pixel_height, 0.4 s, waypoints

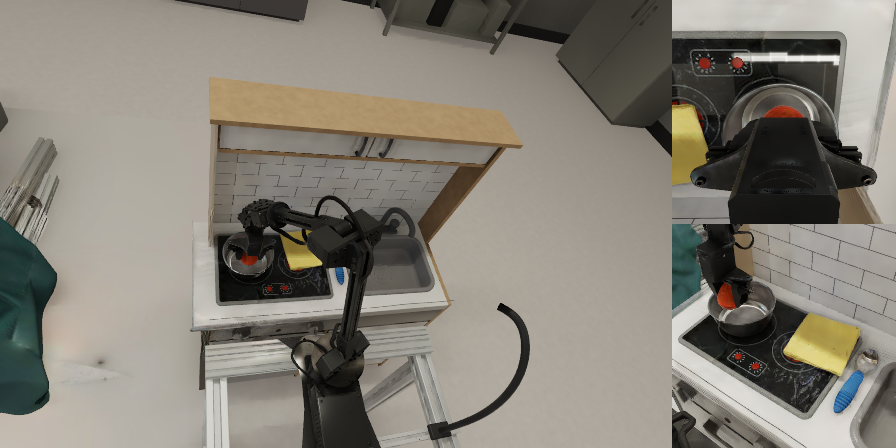R 16 773 484, -1 100 -2, -98 -1 -20, 39. Camera 854, 21 77 60, 96 -27 0

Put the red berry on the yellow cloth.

R308234083503522501461
